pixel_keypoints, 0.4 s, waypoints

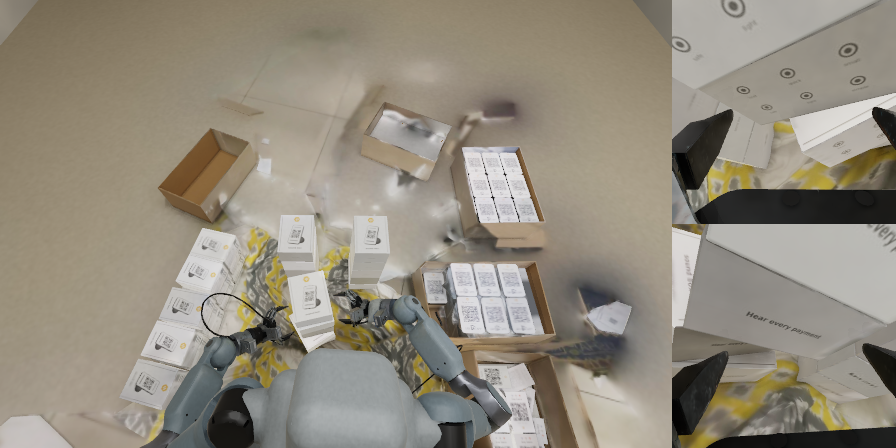R 0 332 1255, -84 11 53, -20 -97 -12, 101. L -173 370 1234, 69 -17 70, 21 98 2, 101. Camera 1499, 1 -48 -88

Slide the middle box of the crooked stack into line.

R526627505503647505497604505 L430660505459663505453620504
